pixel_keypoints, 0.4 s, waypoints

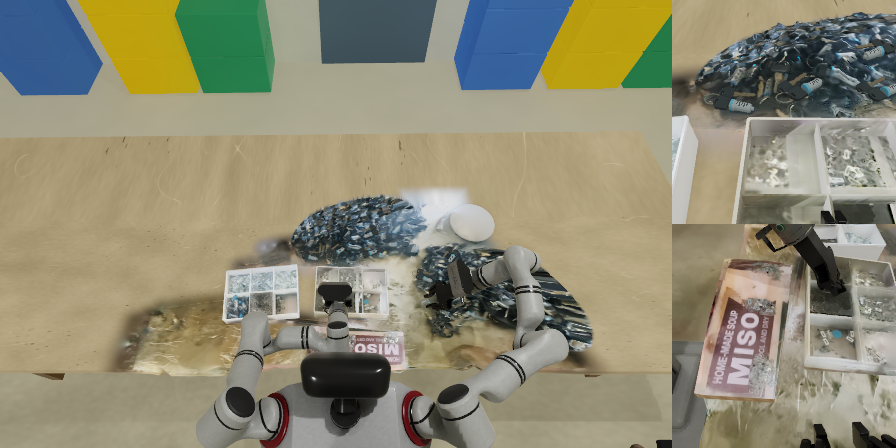R 289 236 1226, -56 45 69, -9 -87 49, 25. L 7 246 1344, 0 -13 99, 100 4 0, 2. Camera 1317, -1 -53 -85

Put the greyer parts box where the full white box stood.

R623594500596628498592602502 L502626507503608507500608506
